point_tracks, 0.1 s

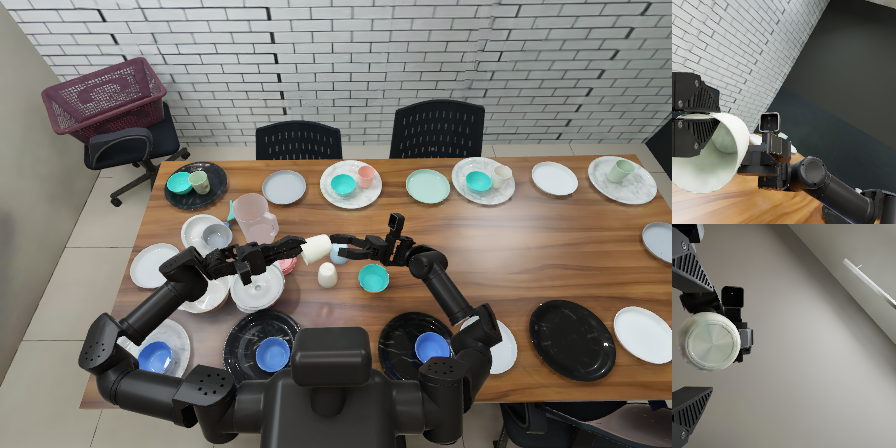R -10 65 1099, -92 -7 -38, -33 -36 87, 87. L -101 57 1061, 92 -29 28, 15 88 45, 5. Camera 1273, -1 -55 -84
0: (367.6, 247.3, 1.145)
1: (338.7, 252.7, 1.052)
2: (327.4, 238.4, 1.146)
10: (262.4, 256.1, 1.028)
11: (302.6, 246.8, 1.067)
12: (301.0, 239.6, 1.055)

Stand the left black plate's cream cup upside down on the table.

0: (364.1, 247.4, 1.140)
1: (334.9, 253.1, 1.047)
2: (323.7, 238.7, 1.141)
10: (262.3, 256.1, 1.028)
11: (302.4, 246.1, 1.066)
12: (301.1, 240.3, 1.057)
